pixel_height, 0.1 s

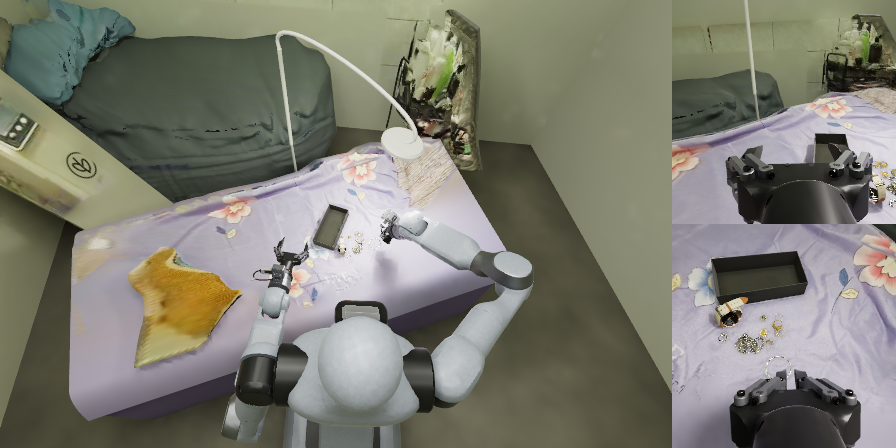R 196 1316 730, -23 89 39, 57 -20 80, 11. L -150 1241 665, 17 28 94, 98 -1 -17, 90. Camera 1439, 0 86 51, 100 -1 0

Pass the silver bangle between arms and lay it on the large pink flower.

R380233101486486483499
